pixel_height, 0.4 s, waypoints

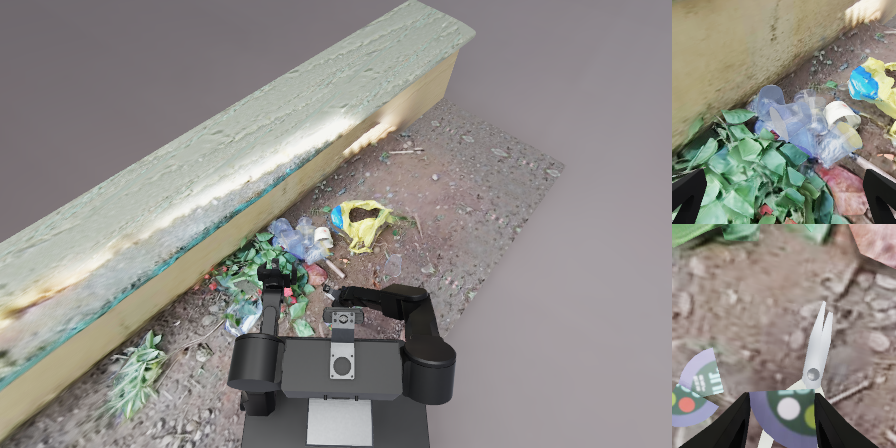R 35 1534 554, -36 92 17, 40 -1 91, 40. L -193 1271 609, 1 38 92, 100 4 -3, 99. Camera 1596, 2 85 53, 100 -2 0

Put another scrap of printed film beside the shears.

R323311044498495500494
